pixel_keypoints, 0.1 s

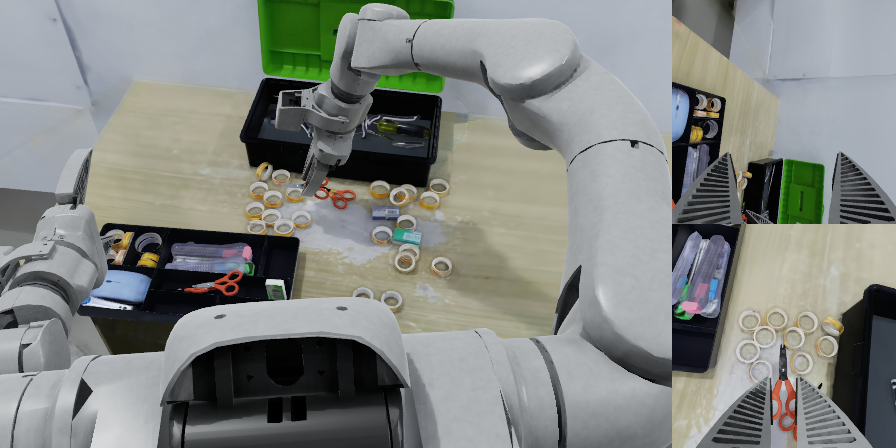R -50 -74 1158, -28 54 80, -2 -83 56, 28. L -325 -35 857, -10 -47 88, -5 -88 -48, 119. Camera 903, 0 -65 -76

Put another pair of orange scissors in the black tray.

R472381470456461472457434471
